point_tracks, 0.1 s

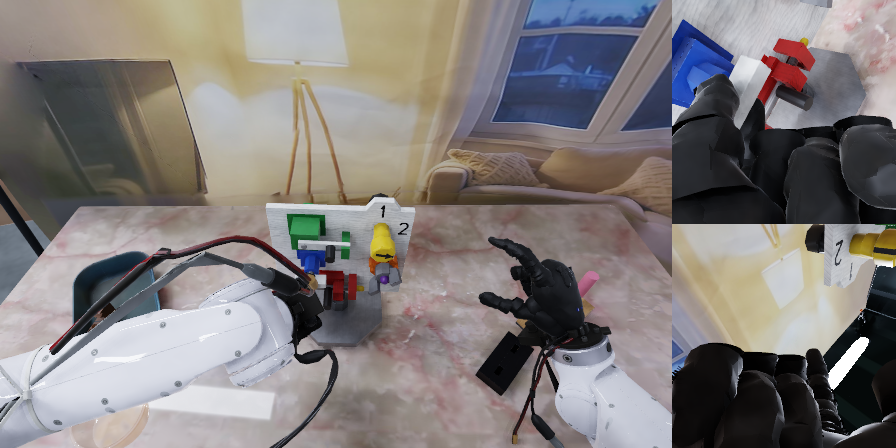R 244 71 570, -96 -20 18, -21 98 -2, 60, tips -33 -115 184, -29 -190 189, -18 -134 104, -4 -136 98, 14 -135 95. L -52 99 635, 20 -70 69, -1 70 71, 8, tips 19 144 189, 15 163 177, 1 131 108, 14 131 99, 30 132 94. Camera 720, 0 -71 -71
0: (574.6, 287.4, 0.549)
1: (497.1, 244.4, 0.571)
2: (486.8, 294.5, 0.570)
3: (-0.033, -0.115, 0.184)
4: (-0.029, -0.190, 0.189)
5: (-0.018, -0.134, 0.104)
6: (-0.004, -0.136, 0.098)
7: (0.014, -0.135, 0.095)
10: (285.6, 344.3, 0.552)
11: (306.4, 285.4, 0.645)
12: (305.6, 275.9, 0.625)
13: (0.019, 0.144, 0.189)
14: (0.015, 0.163, 0.177)
15: (0.001, 0.131, 0.108)
16: (0.014, 0.131, 0.099)
17: (0.030, 0.132, 0.094)

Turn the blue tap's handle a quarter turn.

0: (574.6, 287.5, 0.549)
1: (497.2, 244.1, 0.571)
2: (486.7, 294.7, 0.570)
3: (-0.033, -0.114, 0.184)
10: (285.9, 344.8, 0.553)
11: (306.8, 284.1, 0.642)
12: (305.4, 277.3, 0.628)
13: (0.019, 0.145, 0.189)
